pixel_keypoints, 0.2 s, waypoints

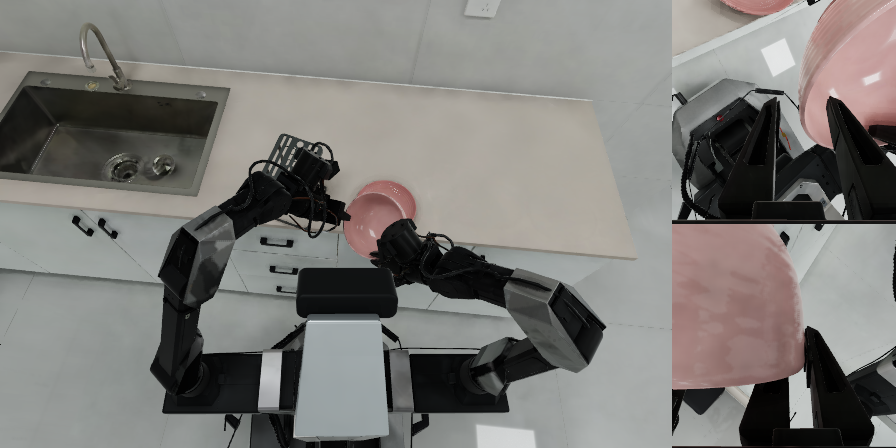R 84 74 886, -44 -4 90, 22 96 15, 7. L 11 -18 899, 59 18 79, 76 20 -61, 28. Camera 988, 2 -48 -88

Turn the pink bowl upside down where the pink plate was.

R570560500537543500539556499 L477474517516493518503488513
